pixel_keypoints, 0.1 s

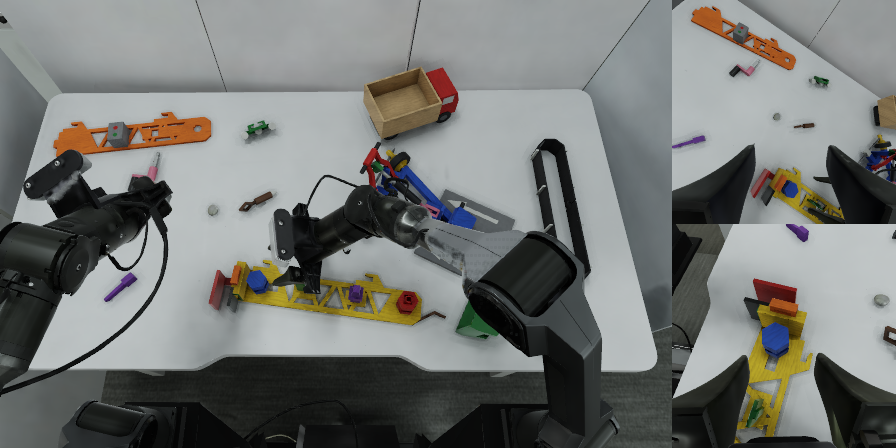R -98 69 811, -68 40 62, -17 -90 40, 55. L -259 -25 641, 3 -26 97, 85 -50 -16, 61. Camera 847, -2 -40 -92

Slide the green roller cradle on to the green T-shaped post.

R508505453462593454455498470 L284451537344406535299447527
